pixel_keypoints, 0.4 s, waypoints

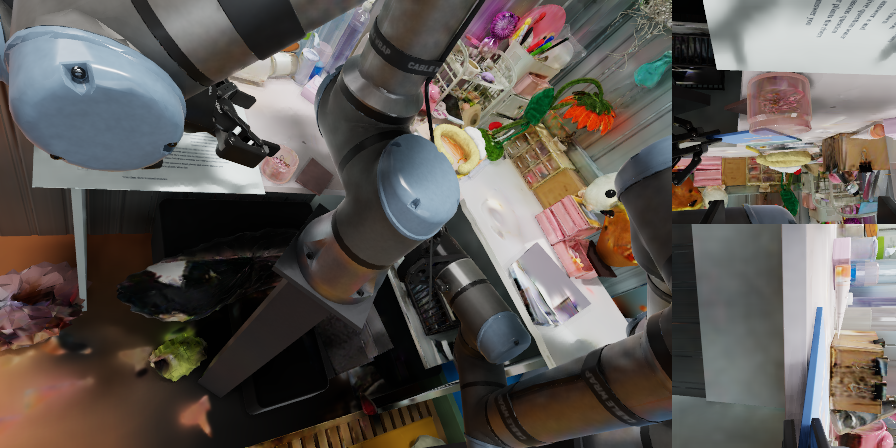R 145 -30 744, -36 -68 64, 39 -73 -56, 12. L -105 -141 528, 52 3 85, -44 -85 29, 88. Camera 833, 47 -53 -71

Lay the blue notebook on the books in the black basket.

R601535511567478501571467510
